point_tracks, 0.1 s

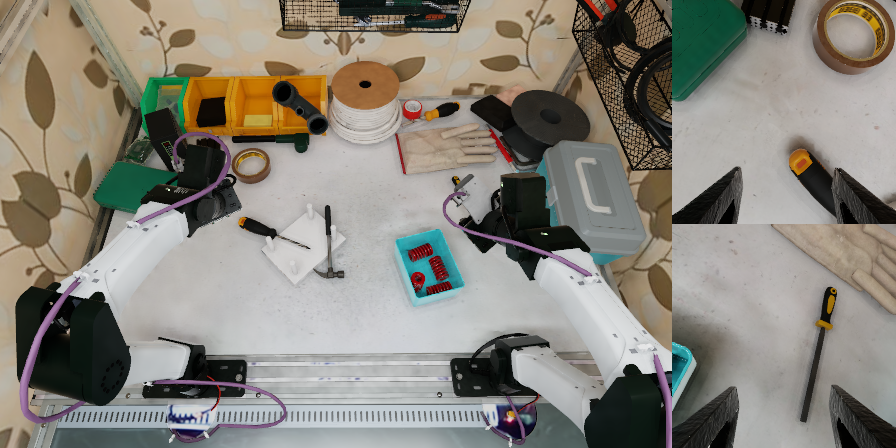R 282 -19 812, -11 -21 97, 74 -67 -6, 47. L -251 -46 847, -11 -9 99, 91 -41 7, 47. Camera 840, -4 -48 -87
0: (504.0, 228.1, 0.696)
1: (461.0, 225.8, 0.814)
2: (485.7, 204.1, 0.810)
10: (207.1, 204.6, 0.728)
11: (233.4, 196.0, 0.849)
12: (204.1, 208.9, 0.845)

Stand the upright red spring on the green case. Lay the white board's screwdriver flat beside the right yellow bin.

0: (493.3, 231.3, 0.680)
1: (453.3, 249.5, 0.792)
2: (465.6, 221.2, 0.802)
10: (222.6, 193.9, 0.712)
11: (240.6, 196.9, 0.836)
12: (216.9, 218.0, 0.821)
